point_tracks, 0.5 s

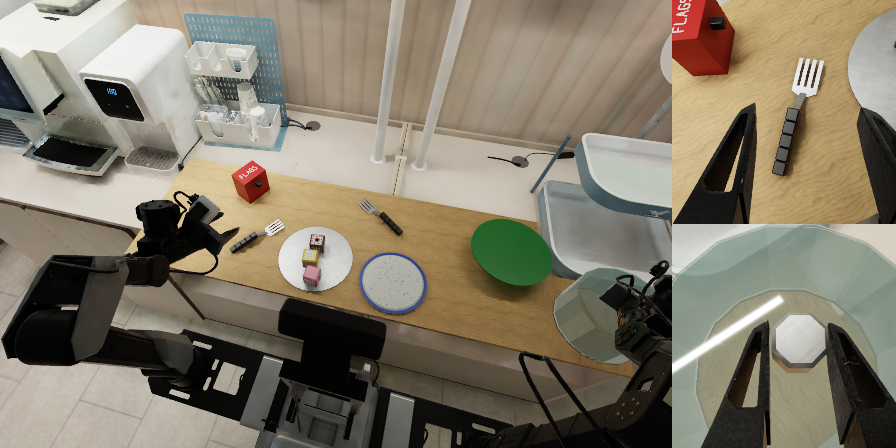R 612 157 720, 62 -10 78, 66 61 -44, 26. L -253 -2 816, 44 -32 84, 77 62 -17, 48. Camera 904, 0 -58 -82
0: (637.5, 318.5, 0.626)
1: (622.9, 292.5, 0.730)
2: (646.1, 308.4, 0.710)
10: (186.2, 241.7, 0.716)
11: (238.0, 232.3, 0.811)
12: (217.1, 214.2, 0.822)

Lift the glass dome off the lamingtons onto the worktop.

0: (616.9, 329.2, 0.671)
1: (612.6, 306.3, 0.767)
2: (621.9, 312.9, 0.759)
10: (186.2, 241.7, 0.716)
11: (237.9, 232.3, 0.811)
12: (217.1, 214.3, 0.822)
